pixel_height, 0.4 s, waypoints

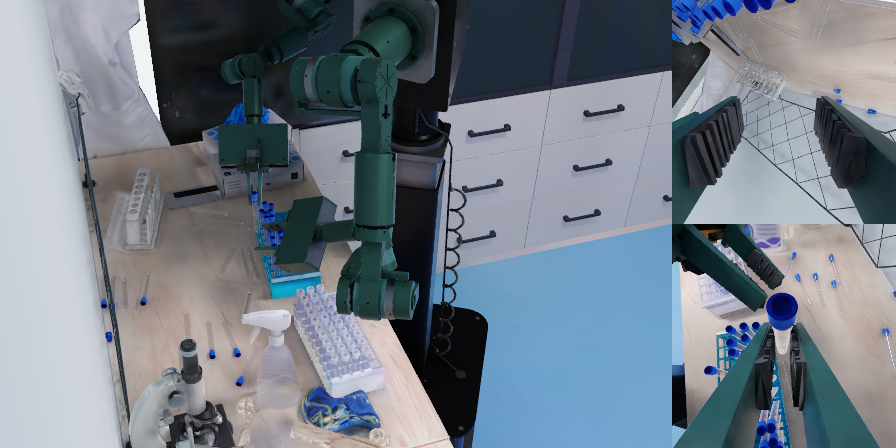R -176 1128 1565, 2 77 -64, -100 0 -3, 11. L -150 1172 1485, -74 47 49, -25 48 -84, 48. Base. Head 11 65. Camera 1352, 0 61 80, 100 0 0

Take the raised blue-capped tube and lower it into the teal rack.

R267195227500495500489 L256255161525470452501 B500500500 E500500
